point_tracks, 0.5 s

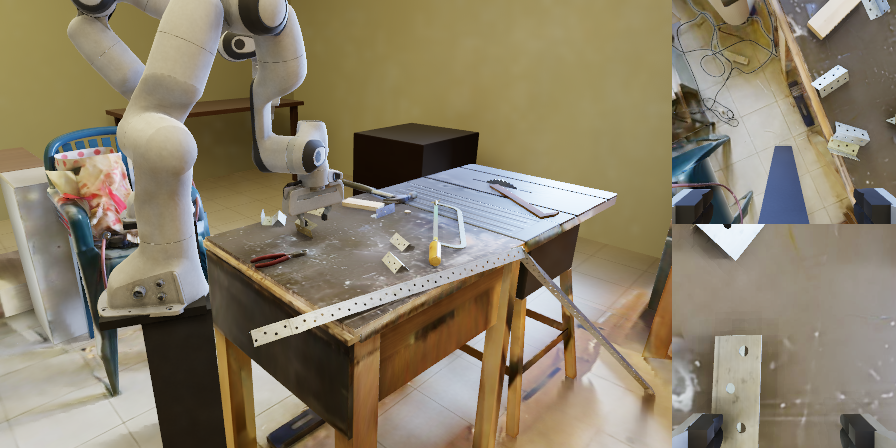R -63 -13 1368, 1 94 35, 76 -24 60, 64. L -221 -356 1517, -2 94 34, 33 33 -89, 78. Camera 521, 0 -93 -36
0: (313.3, 179.8, 1.326)
1: (303.0, 223.0, 1.343)
2: (325.7, 216.3, 1.394)
10: (266.6, 75.3, 1.476)
11: (270.9, 116.0, 1.473)
12: (264.8, 112.4, 1.560)

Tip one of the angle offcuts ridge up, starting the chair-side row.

0: (315.4, 182.8, 1.333)
1: (304.4, 225.5, 1.350)
2: (326.7, 219.0, 1.401)
